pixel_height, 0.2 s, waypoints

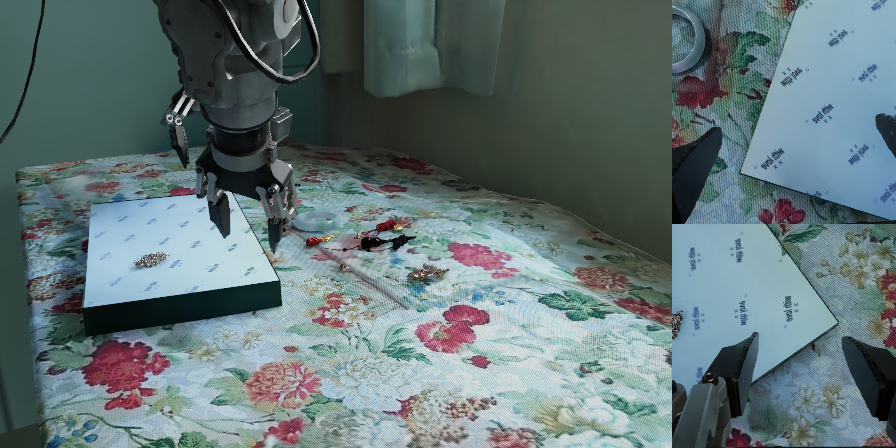R -94 278 660, -4 90 43, 94 19 -29, 57. L -178 277 938, 18 90 -41, -75 -14 -64, 92. Camera 367, 0 37 93, 100 0 0

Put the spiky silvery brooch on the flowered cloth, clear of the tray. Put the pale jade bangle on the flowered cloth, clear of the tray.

R301232089498514494499 L256166089505499495501
